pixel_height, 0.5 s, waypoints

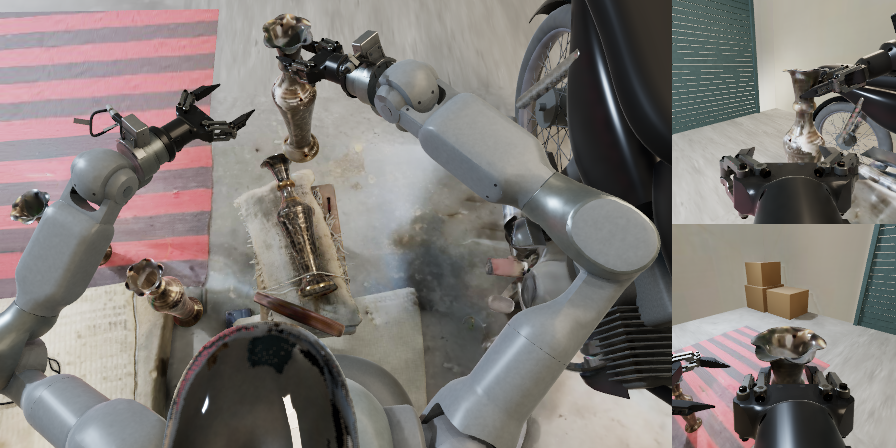R -81 684 663, -68 36 63, 68 0 73, 48. L -191 745 598, 63 22 74, 76 0 -65, 96. Camera 1472, 1 92 40, 100 -1 0

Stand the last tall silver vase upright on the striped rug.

R288047798502500502457 L247089751500502500501
